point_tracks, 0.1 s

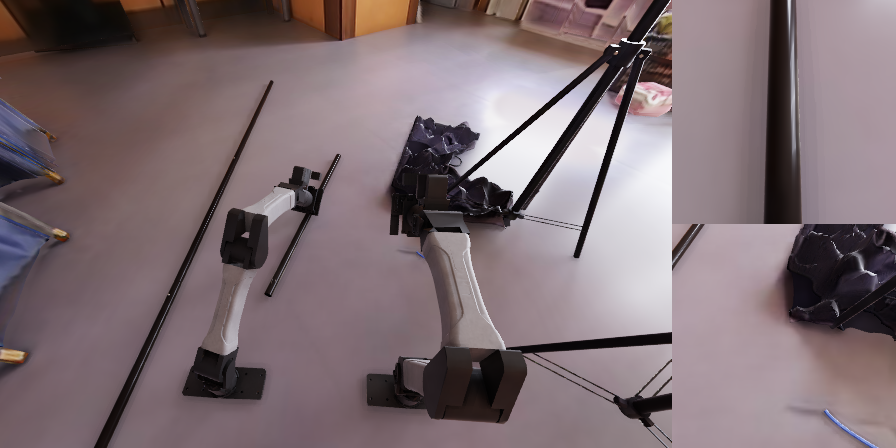R 200 13 733, 7 -15 99, 100 3 -6, 74. L -104 -46 1070, 20 2 98, 96 22 -19, 57. Camera 800, -1 -65 -76
0: (421.1, 237.6, 0.614)
1: (392.6, 228.1, 0.736)
2: (428.2, 229.2, 0.730)
10: (299.6, 210.2, 0.952)
11: (318.9, 214.4, 1.063)
12: (300.4, 210.3, 1.078)

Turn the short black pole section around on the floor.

0: (421.1, 237.6, 0.614)
1: (392.6, 228.2, 0.736)
2: (428.2, 229.3, 0.730)
10: (299.6, 209.8, 0.950)
11: (318.7, 213.8, 1.060)
12: (300.6, 209.8, 1.075)
